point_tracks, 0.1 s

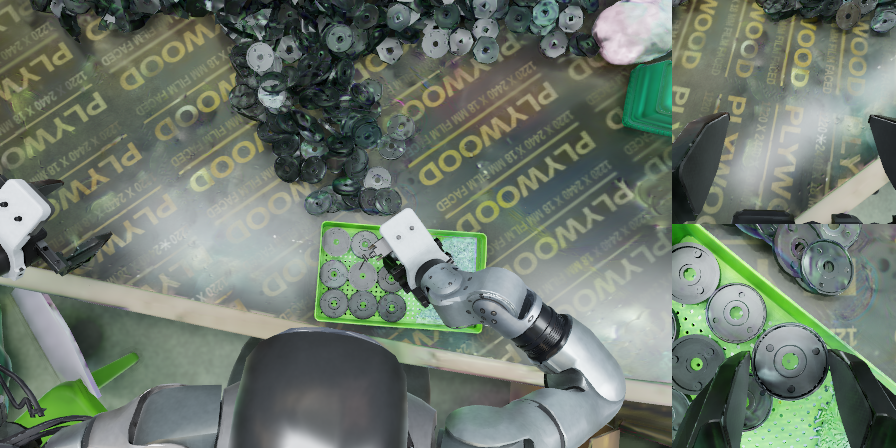R 93 33 822, -29 -32 90, 83 -55 7, 42. L -305 -14 679, 50 -42 76, 69 72 -6, 81. Camera 878, 2 -10 -99
0: (438.0, 281.3, 0.714)
1: (383.1, 259.2, 0.820)
2: (418.4, 235.4, 0.824)
10: (-18.6, 259.2, 0.588)
11: (108.0, 243.1, 0.676)
12: (51.4, 182.2, 0.683)

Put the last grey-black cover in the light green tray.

0: (437.3, 281.5, 0.719)
1: (386.9, 256.8, 0.826)
2: (414.1, 238.6, 0.829)
10: (-18.4, 259.2, 0.588)
11: (108.3, 243.4, 0.676)
12: (51.5, 181.9, 0.683)
